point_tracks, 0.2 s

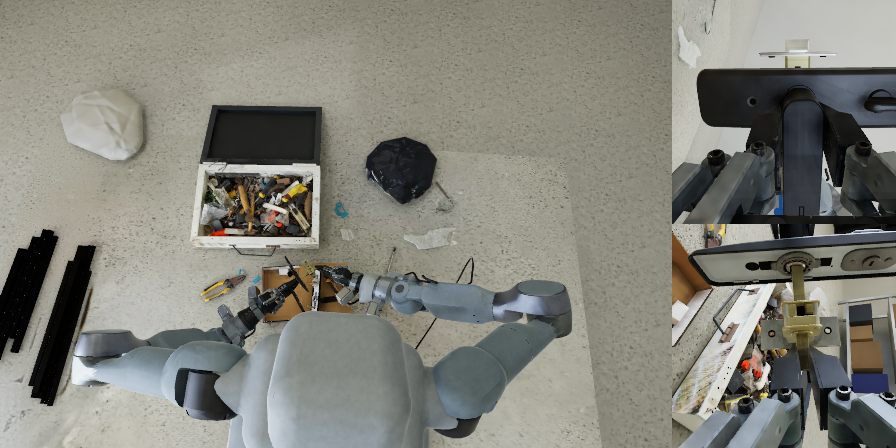R -57 138 1248, -87 -25 42, -23 -54 -81, 7. L -130 185 1238, 79 -59 18, -23 -54 -81, 22. Camera 1502, 1 -31 -95
0: (352.0, 279.5, 1.197)
1: (319.1, 269.8, 1.259)
2: (316.7, 265.9, 1.236)
10: (262.6, 307.8, 1.217)
11: (292.0, 280.6, 1.221)
12: (296.2, 286.3, 1.254)

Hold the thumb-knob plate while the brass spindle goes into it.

0: (350.9, 280.8, 1.197)
1: (317.7, 270.6, 1.255)
2: (316.0, 267.7, 1.239)
10: (262.6, 307.8, 1.216)
11: (293.1, 282.1, 1.229)
12: (295.2, 284.9, 1.246)
